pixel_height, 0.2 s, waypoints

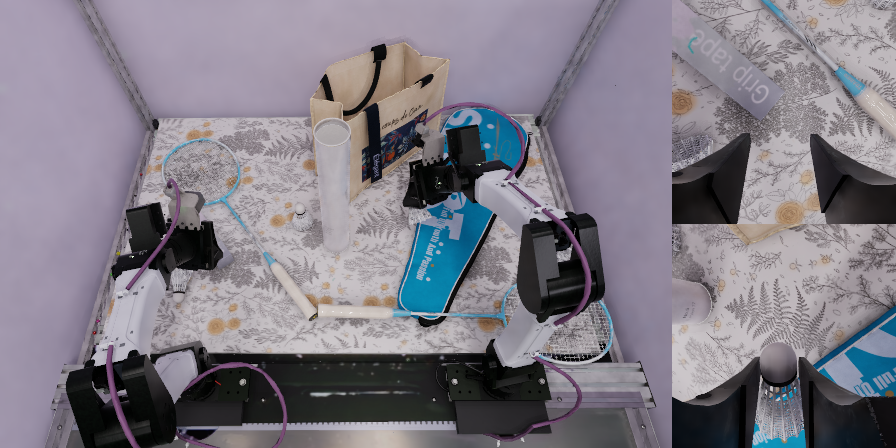R 162 837 573, -54 70 46, 81 29 52, 31. L -294 847 439, 26 70 66, 96 -16 -21, 47. Camera 961, -1 86 51, 100 2 0

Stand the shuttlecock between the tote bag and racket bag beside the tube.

R396185146528485522470 L189265106474486513499
